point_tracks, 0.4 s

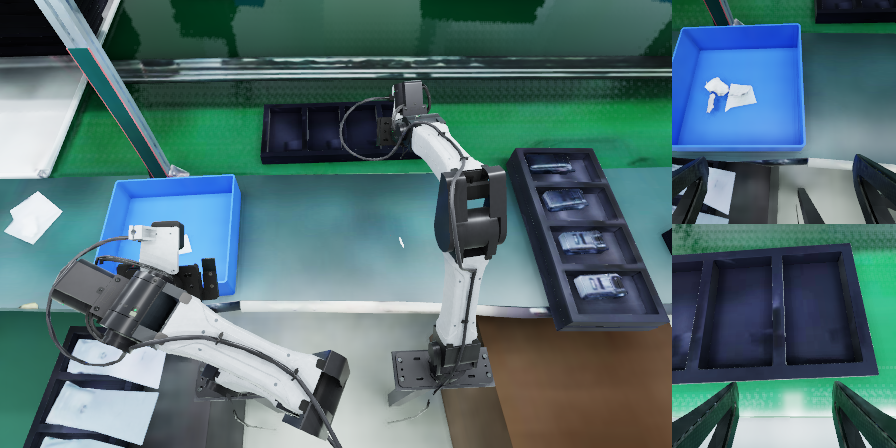R 153 -239 983, -5 -22 98, 100 0 5, 64. L -268 75 650, -11 -26 96, 99 -6 9, 98. Camera 859, 1 -50 -86
0: (404.8, 131.4, 0.866)
1: (378.5, 132.3, 0.981)
2: (410.2, 132.7, 0.985)
10: (156.4, 298.2, 0.535)
11: (216.0, 264.9, 0.655)
12: (145.4, 269.7, 0.644)

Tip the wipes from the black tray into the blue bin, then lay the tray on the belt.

0: (403.9, 134.4, 0.869)
1: (378.6, 136.2, 0.985)
2: (410.5, 135.9, 0.987)
10: (156.4, 298.1, 0.535)
11: (215.9, 264.8, 0.655)
12: (145.3, 269.5, 0.644)
